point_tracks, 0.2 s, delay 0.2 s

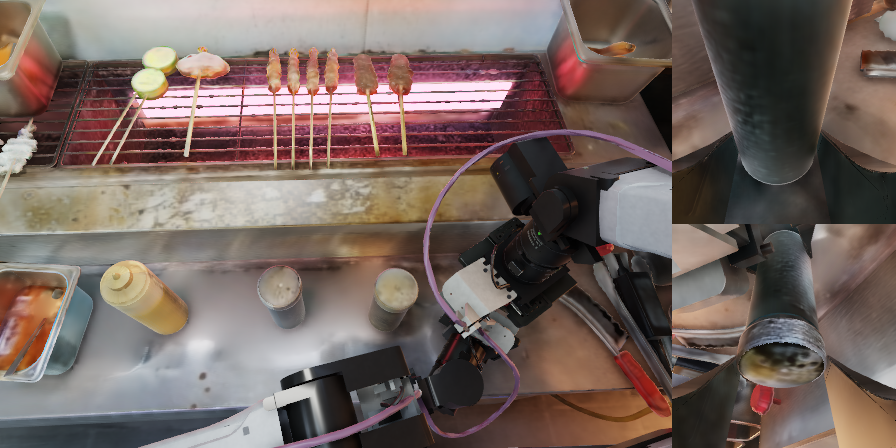R 262 73 586, 0 47 88, -55 -74 39, 62. L 257 139 700, 57 -73 38, 82 51 -26, 57. Camera 708, 1 -46 -89
0: (557.4, 238.0, 0.480)
1: (538.8, 297.4, 0.570)
2: (497.5, 252.8, 0.602)
10: (452.7, 364.6, 0.655)
11: (505.7, 317.5, 0.690)
12: (464.8, 292.5, 0.710)

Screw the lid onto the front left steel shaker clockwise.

0: (553.2, 245.1, 0.493)
1: (529.7, 299.3, 0.585)
2: (500.0, 259.7, 0.613)
10: (452.8, 364.5, 0.655)
11: (502.2, 315.2, 0.692)
12: (468.1, 294.4, 0.709)
